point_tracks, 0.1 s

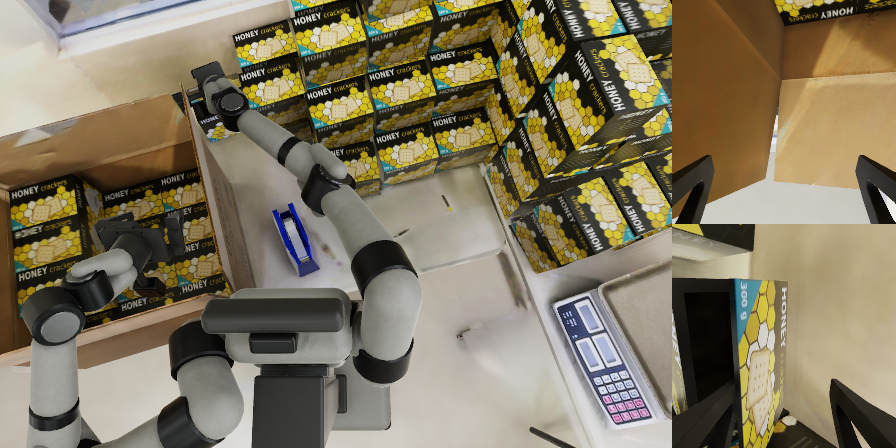R -317 -346 1149, -38 -31 87, -31 -85 -43, 58. L -325 -12 822, 4 -56 83, -100 3 6, 89. Camera 1176, -3 -30 -95
0: (217.1, 88.5, 1.044)
1: (216.5, 101.2, 1.166)
2: (203.1, 70.9, 1.132)
10: (127.0, 258.6, 0.723)
11: (125.5, 218.0, 0.826)
12: (184.7, 216.4, 0.819)

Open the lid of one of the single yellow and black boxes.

0: (216.7, 83.7, 1.037)
1: (214.1, 91.5, 1.154)
2: (203.2, 66.5, 1.124)
